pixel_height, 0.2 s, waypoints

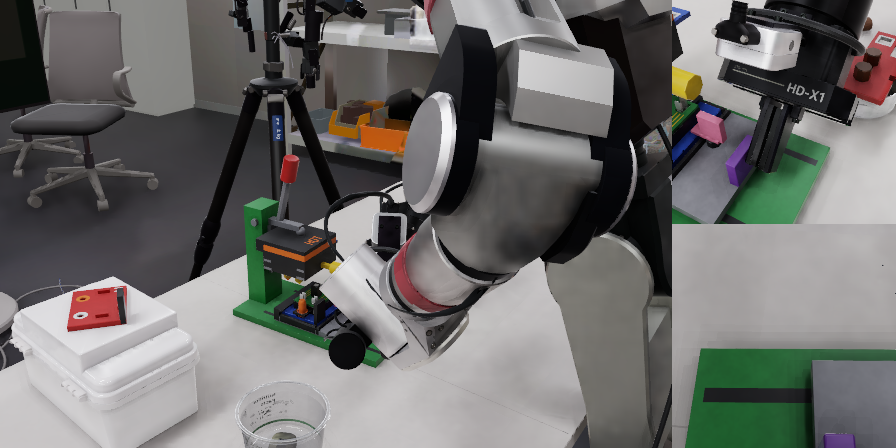R 67 548 921, -41 64 -65, -84 1 54, 0. L 69 431 777, 8 42 90, 100 0 -9, 61. Camera 590, 0 39 92, 100 0 0

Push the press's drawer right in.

R372312044500500500501 L387294159500500500501
